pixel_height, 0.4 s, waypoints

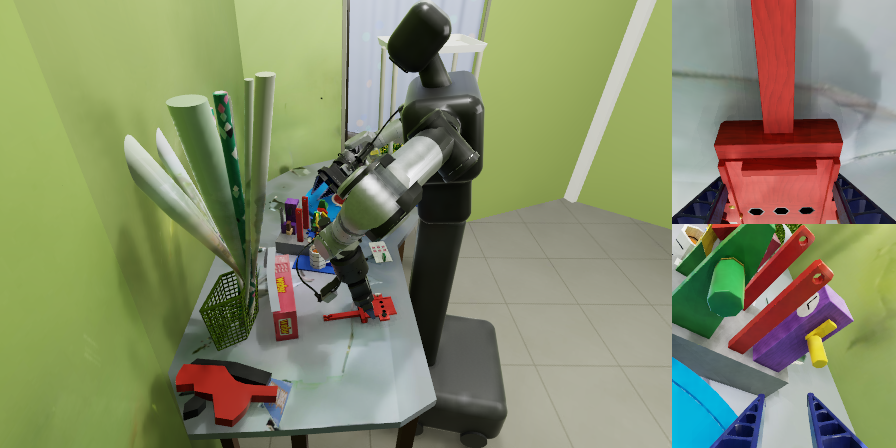R -73 758 1288, -52 23 -82, -67 -71 23, 29. L 100 861 820, 29 96 5, -15 0 99, 66. Camera 886, 0 57 82, 100 0 0

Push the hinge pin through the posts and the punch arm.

R316196128500500500501 L371299061500501500459
